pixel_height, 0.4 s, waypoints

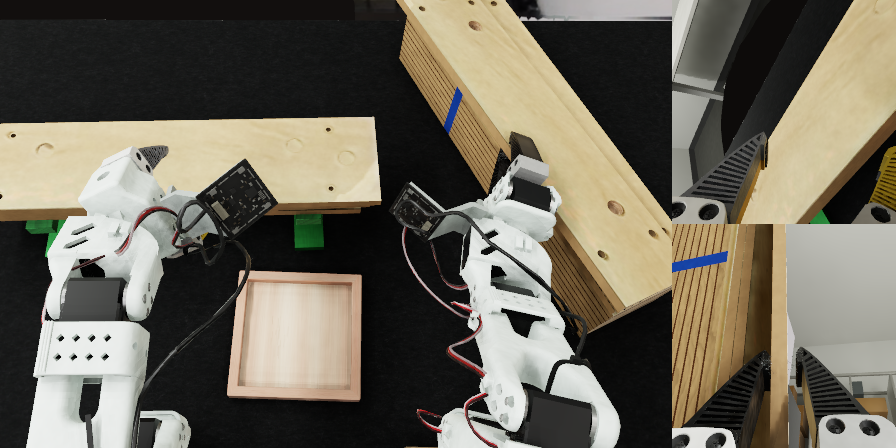R 173 430 283, 21 17 96, 22 -97 13, 8. L -121 416 236, -1 49 87, 46 78 -43, 57. Camera 573, 3 90 43, 100 -3 0

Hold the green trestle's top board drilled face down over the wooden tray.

R523137150503500499492 L168187140497502505501
